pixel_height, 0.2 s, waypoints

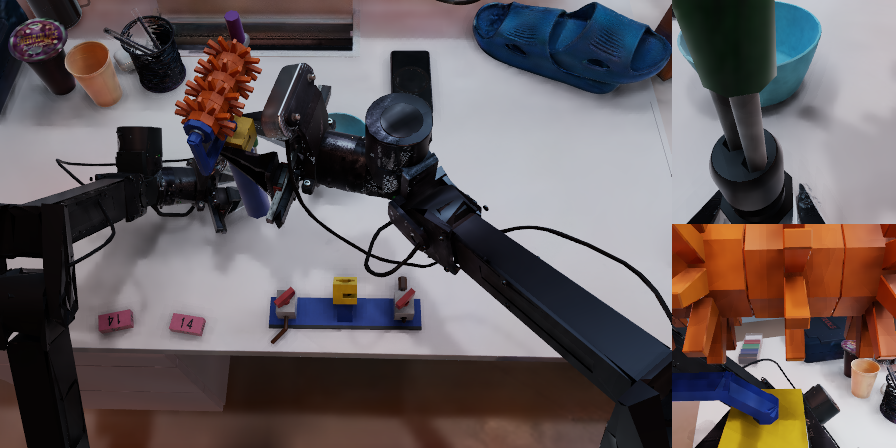R -122 519 372, -96 0 28, 28 0 96, 34. L -146 811 494, 87 40 28, 31 1 -95, 31. Camera 843, -2 89 46, 100 3 0

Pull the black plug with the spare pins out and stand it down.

R233136324500499500490 L250152037500502498490
